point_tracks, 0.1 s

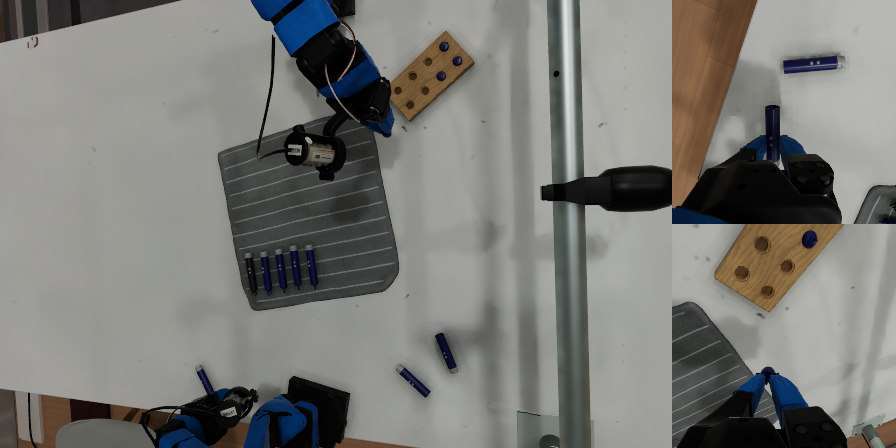R 70 -124 583, 51 31 80, 80 17 -58, 5. L -176 279 745, 32 -6 94, -41 -91 8, 11. Camera 665, -34 6 -94
0: (344.4, 72.9, 0.487)
1: (382.5, 126.9, 0.590)
2: (399.2, 127.7, 0.576)
10: (181.2, 430.1, 0.631)
11: (224.7, 385.4, 0.746)
12: (232.3, 403.4, 0.743)

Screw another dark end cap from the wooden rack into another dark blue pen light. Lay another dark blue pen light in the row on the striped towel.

0: (332.9, 74.9, 0.488)
1: (374.4, 133.1, 0.587)
2: (387.8, 133.5, 0.576)
10: (173.4, 415.3, 0.631)
11: (218.6, 375.4, 0.745)
12: (222.1, 387.2, 0.745)
